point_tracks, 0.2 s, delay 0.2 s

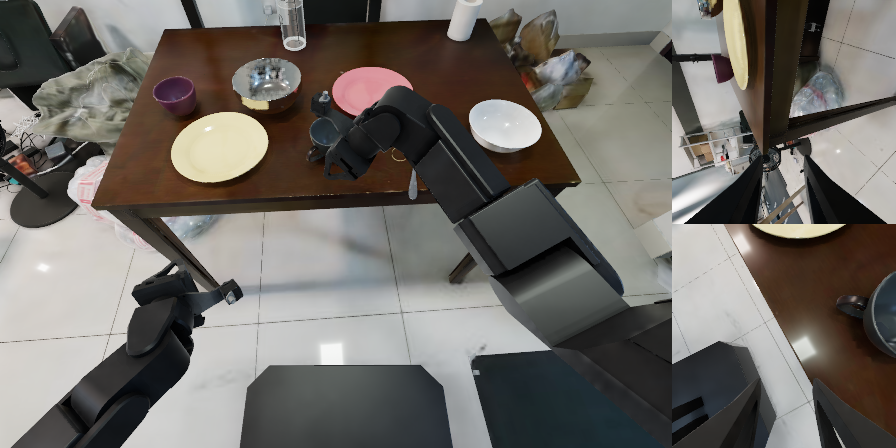R -3 -108 570, -52 31 80, 43 -72 55, 40. L -270 82 519, -26 -51 82, 14 82 55, 31. Base. Camera 548, 0 -50 -87
0: (373.1, 133.1, 0.474)
1: (327.3, 177.5, 0.553)
2: (340.7, 158.3, 0.586)
10: (166.1, 325.8, 0.420)
11: (186.9, 281.7, 0.533)
12: (174.2, 260.1, 0.505)
base: (0.000, 0.000, 0.000)

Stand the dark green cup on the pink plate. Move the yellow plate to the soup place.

0: (373.2, 133.2, 0.474)
1: (327.2, 177.5, 0.553)
2: (340.7, 158.3, 0.586)
10: (166.3, 325.7, 0.421)
11: (187.1, 281.7, 0.533)
12: (174.3, 259.9, 0.505)
base: (0.019, -0.002, -0.003)
